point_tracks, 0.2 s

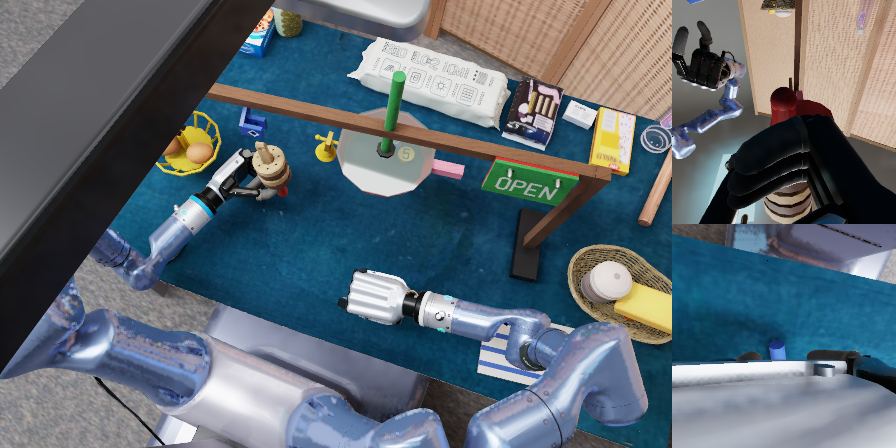R 62 151 1029, -7 31 95, -99 -15 -2, 40, tips -23 76 135, -29 134 134, -29 83 76, -47 87 73, -63 88 64. L -112 -82 1047, 92 15 -35, 27 -91 32, 19, tips 32 88 131, 37 127 130, 36 85 76, 53 87 71, 70 91 66. Camera 1083, 0 -35 -94
0: (377.2, 290.8, 0.915)
1: (384.0, 305.2, 1.029)
2: (352.9, 300.6, 1.028)
3: (-0.023, 0.076, 0.135)
4: (-0.029, 0.134, 0.134)
5: (-0.029, 0.083, 0.076)
6: (-0.047, 0.087, 0.073)
7: (-0.063, 0.088, 0.064)
10: (225.6, 174.7, 1.089)
11: (281.3, 173.1, 1.053)
12: (275.3, 190.7, 1.040)
13: (0.032, 0.088, 0.131)
14: (0.037, 0.127, 0.130)
15: (0.036, 0.085, 0.076)
16: (0.053, 0.087, 0.071)
17: (0.070, 0.091, 0.066)

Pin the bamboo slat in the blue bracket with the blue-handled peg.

0: (377.1, 294.9, 0.921)
1: (385.0, 306.4, 1.036)
2: (354.2, 303.1, 1.035)
10: (225.5, 174.8, 1.089)
11: (279.8, 177.3, 1.050)
12: (276.7, 186.6, 1.044)
13: (0.032, 0.088, 0.132)
